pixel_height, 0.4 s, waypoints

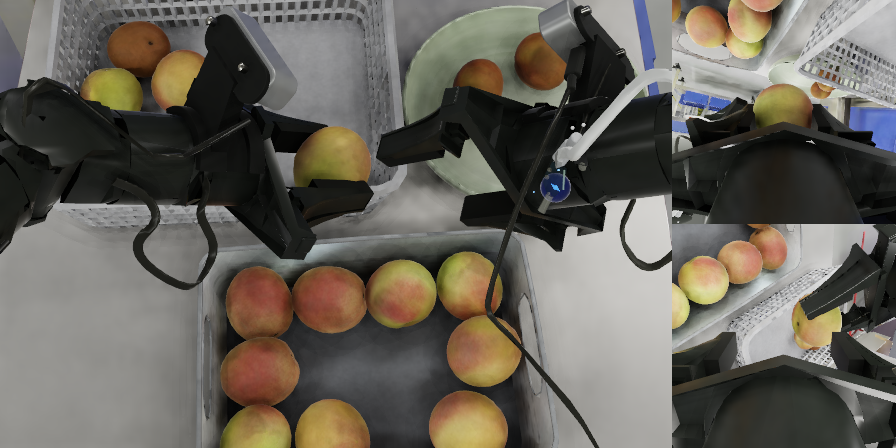R 61 554 327, -71 65 25, -65 -75 10, 79. L -14 570 349, 77 57 30, -45 15 88, 50. Camera 726, -2 88 47, 100 2 0

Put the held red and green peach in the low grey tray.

R420178182497496519501 L352185154495510487496
